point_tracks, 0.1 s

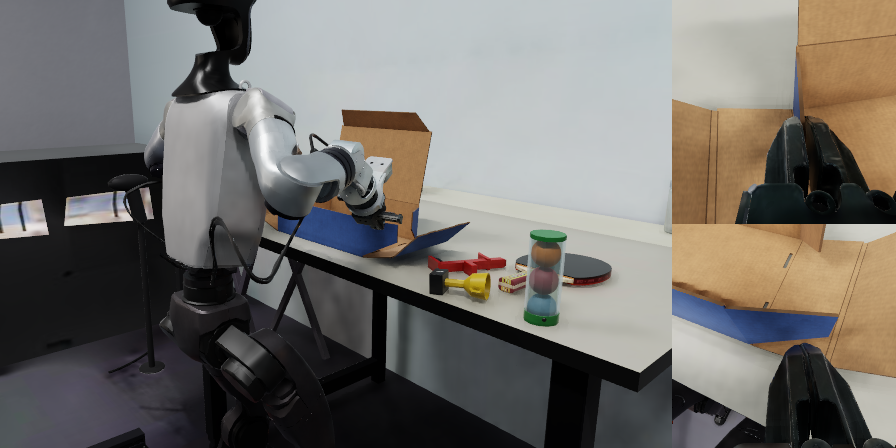R 80 4 1042, 32 45 83, 90 13 -42, 0. L -65 -71 1369, 76 35 54, 51 19 -84, 2. Camera 317, 0 -97 -23
0: (361.6, 193.0, 0.942)
1: (375.2, 225.3, 1.046)
2: (385.5, 226.8, 1.037)
10: (266.9, 174.0, 1.304)
11: (310.9, 194.9, 1.360)
12: (306.5, 193.6, 1.378)

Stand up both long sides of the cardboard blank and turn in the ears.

0: (367.5, 199.6, 0.961)
1: (381.6, 231.5, 1.064)
2: (391.7, 232.9, 1.055)
10: (266.1, 175.5, 1.305)
11: (309.7, 197.0, 1.360)
12: (305.9, 195.8, 1.377)
